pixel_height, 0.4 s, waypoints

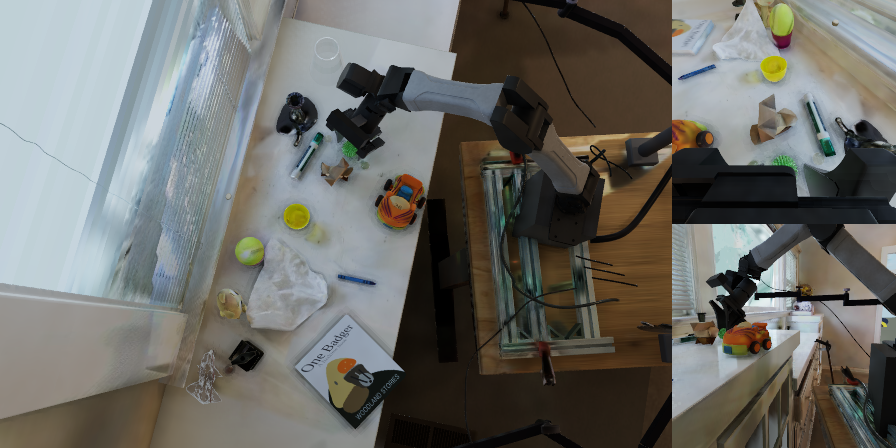R 28 1361 414, -48 71 -51, -73 0 69, 60. Camera 1380, -1 99 17, 100 1 0

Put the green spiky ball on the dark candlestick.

R351148019500500500486
